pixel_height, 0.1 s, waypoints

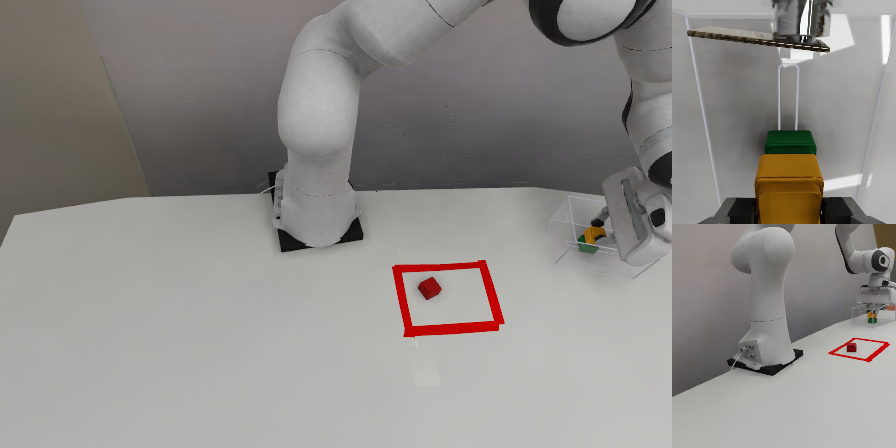R 575 669 482, -35 93 7, -18 0 -98, 31. Camera 728, 5 81 58, 100 -6 0

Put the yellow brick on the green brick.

R599232059500500500513
